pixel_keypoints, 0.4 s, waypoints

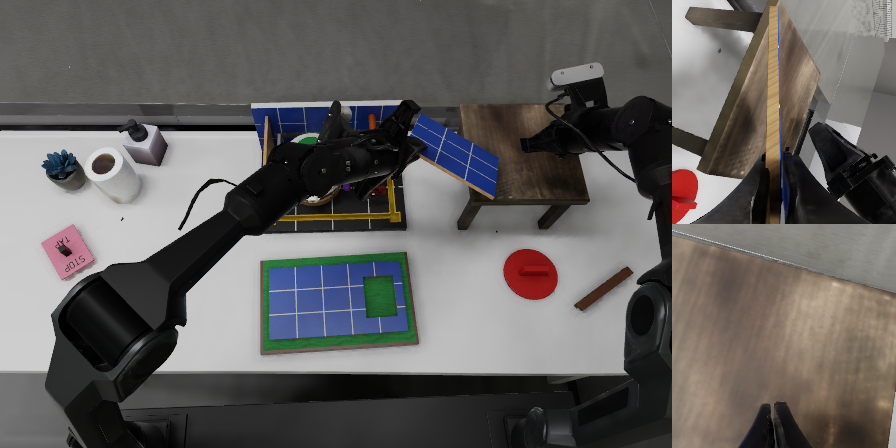R 347 -146 775, -11 -15 98, 97 -24 7, 0. L 114 -112 696, 70 -22 68, 39 -68 -62, 6. Camera 849, 0 -42 -91

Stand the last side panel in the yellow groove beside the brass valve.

R704367406649392422678369423 L496408437559425456551440446
